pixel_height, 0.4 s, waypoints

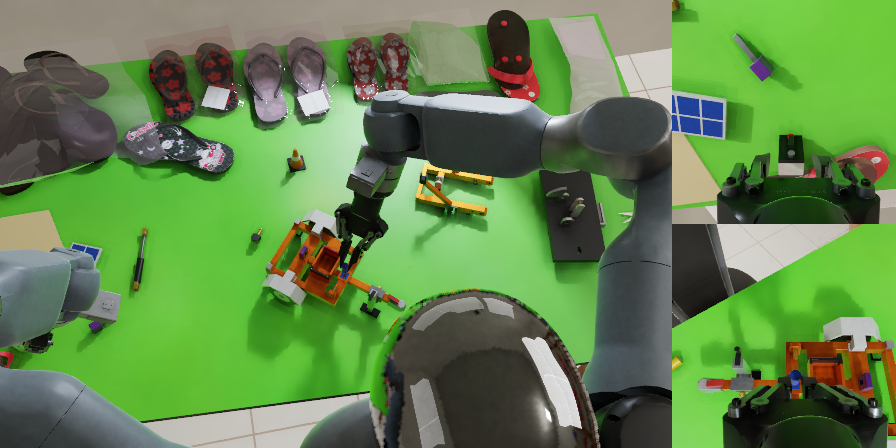R 18 1116 467, -24 87 -43, -88 -1 47, 12. L -523 1143 350, -49 87 2, -5 0 -100, 47. Camera 1206, 0 90 44, 100 0 0

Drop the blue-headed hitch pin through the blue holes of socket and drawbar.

R346267082500500500488 L036334063500500500501
